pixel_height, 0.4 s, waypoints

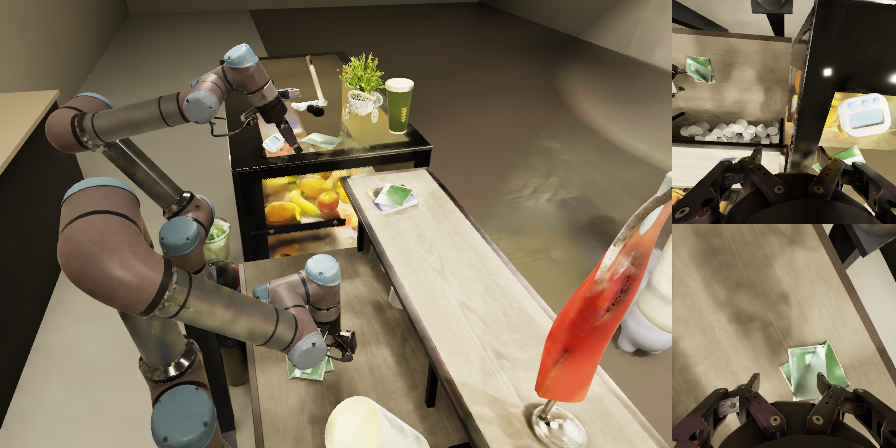R -15 956 767, 3 100 5, -96 1 28, 88. L -112 595 1243, 45 88 13, -28 1 96, 88. Camera 1019, 0 58 82, 100 -1 0

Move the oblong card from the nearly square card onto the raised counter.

R311361019494485503500
